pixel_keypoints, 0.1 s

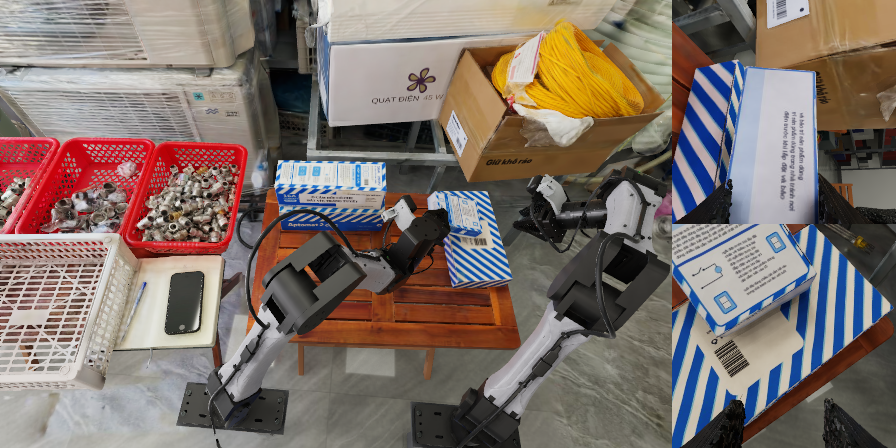R 425 -11 878, -57 6 82, 58 -67 45, 40. L 244 -17 908, 57 -52 64, 40 -51 -76, 33. Camera 867, 2 -53 -85

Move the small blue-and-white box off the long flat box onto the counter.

R759479423691517426708473449 L581532366604481401588493389
